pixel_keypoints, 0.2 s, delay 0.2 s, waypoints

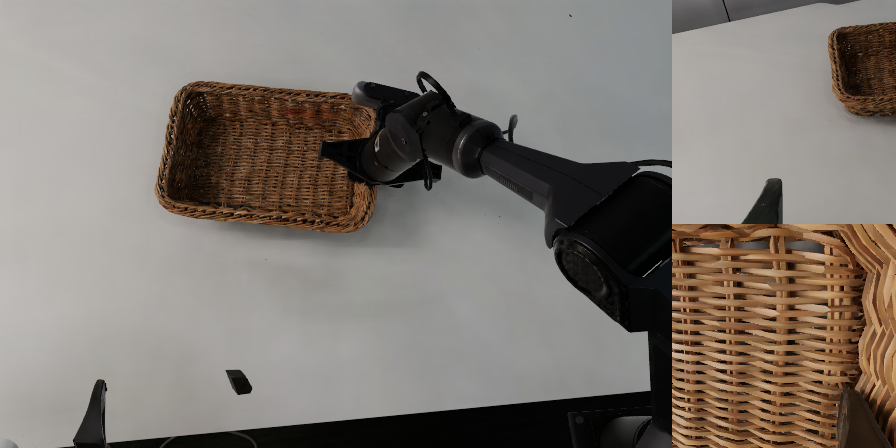R 43 -71 858, -23 16 96, 96 18 20, 25. L -266 150 529, -1 -69 72, 99 10 11, 99. Camera 834, 0 -27 -96

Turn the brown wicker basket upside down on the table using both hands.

R556390497523424501537428495
